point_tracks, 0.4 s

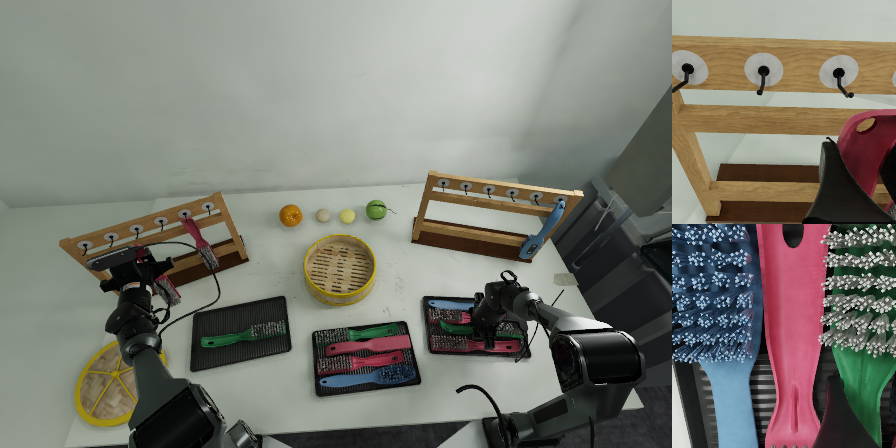R 382 288 911, 6 61 79, -7 79 -61, 29. L -457 74 784, -39 -48 79, 91 -34 24, 28. Camera 926, -2 -62 -79
0: (490.4, 312.2, 0.816)
1: (475.3, 321.4, 0.925)
2: (478.6, 339.0, 0.896)
10: (136.3, 288.2, 0.690)
11: (151.1, 252.0, 0.790)
12: (129.7, 259.4, 0.779)

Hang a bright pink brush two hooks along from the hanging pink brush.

0: (490.4, 312.1, 0.816)
1: (475.3, 321.4, 0.925)
2: (478.6, 338.8, 0.896)
10: (134.4, 284.2, 0.694)
11: (145.8, 249.9, 0.792)
12: (131.4, 254.7, 0.784)
